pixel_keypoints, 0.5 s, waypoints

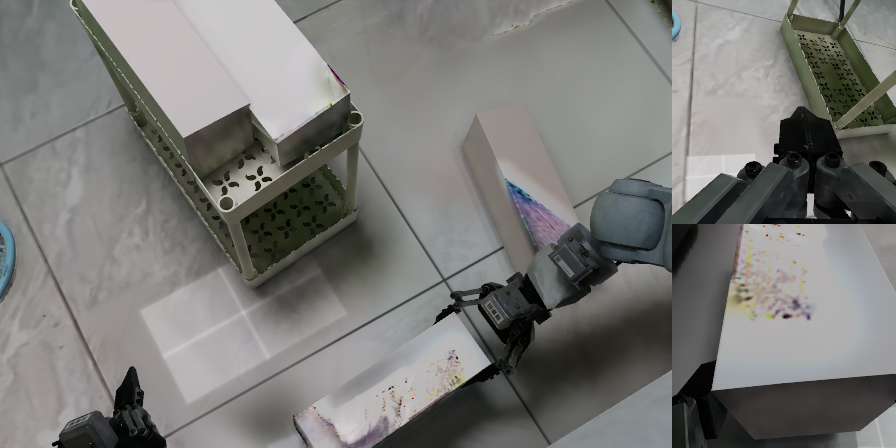R 145 177 1094, -70 61 36, -55 -79 28, 79. L -235 173 965, -9 -67 74, 88 -40 -26, 0. Camera 1185, 0 -34 -94

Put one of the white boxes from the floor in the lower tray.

R693656472614731487601666479 L288856500
